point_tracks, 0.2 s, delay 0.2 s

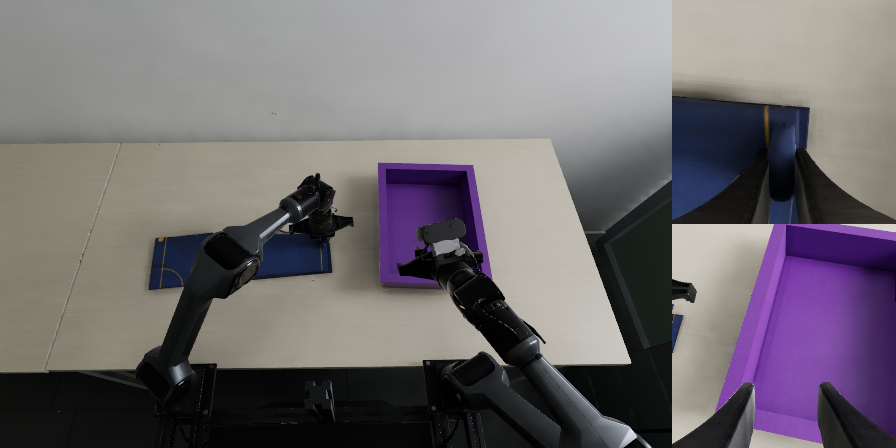R 191 56 804, -11 -26 96, 99 -14 7, 35. L -35 38 1045, 4 49 87, 99 -13 3, 11. Camera 968, -1 -49 -87
0: (450.2, 272.4, 0.689)
1: (414.9, 252.6, 0.802)
2: (440.5, 248.7, 0.806)
10: (320.0, 215.5, 0.940)
11: (328.9, 237.2, 1.046)
12: (317.4, 238.6, 1.045)

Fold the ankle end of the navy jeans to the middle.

0: (450.3, 272.4, 0.689)
1: (414.8, 252.5, 0.802)
2: (440.8, 248.6, 0.806)
10: (322.6, 218.9, 0.955)
11: (327.9, 240.5, 1.060)
12: (320.6, 241.3, 1.059)
